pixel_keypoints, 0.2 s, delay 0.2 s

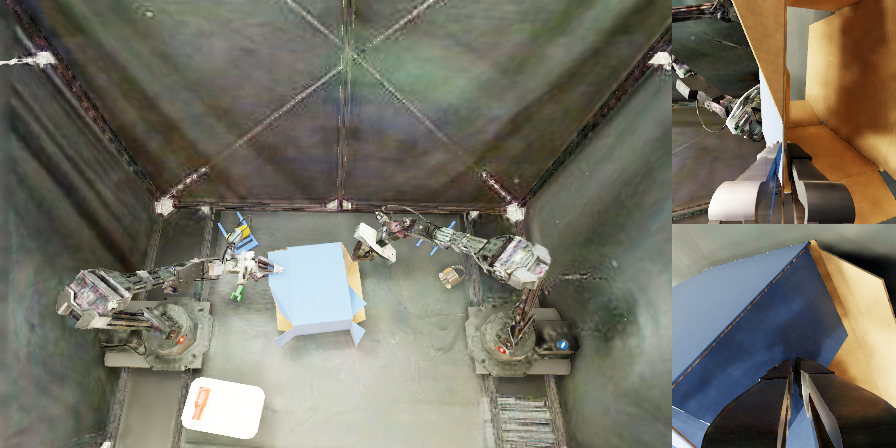R 48 100 1234, -70 42 58, 70 58 41, 0. L -158 129 1144, 94 2 33, -31 46 84, 2. Camera 1239, 1 -44 -90

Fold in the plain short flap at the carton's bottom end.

R541527495508548495513553495 L400570500443570497444568503
